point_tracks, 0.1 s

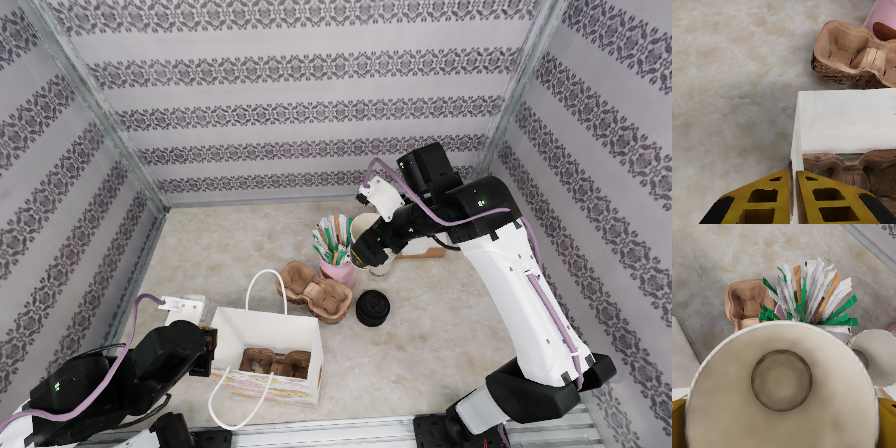R 74 18 605, -47 19 86, 63 -62 48, 87. L -246 208 595, 10 -9 99, 99 9 -10, 2. Camera 849, -2 -63 -77
0: (417.1, 220.8, 0.502)
1: (358.0, 251.3, 0.580)
2: (389.3, 216.5, 0.631)
10: (167.1, 367.2, 0.476)
11: (212.8, 333.8, 0.594)
12: (201.7, 332.4, 0.596)

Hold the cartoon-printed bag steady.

0: (415.4, 233.6, 0.471)
1: (351.6, 262.3, 0.548)
2: (385.0, 226.4, 0.599)
10: (166.9, 367.2, 0.476)
11: (212.2, 333.7, 0.594)
12: (202.2, 332.5, 0.596)
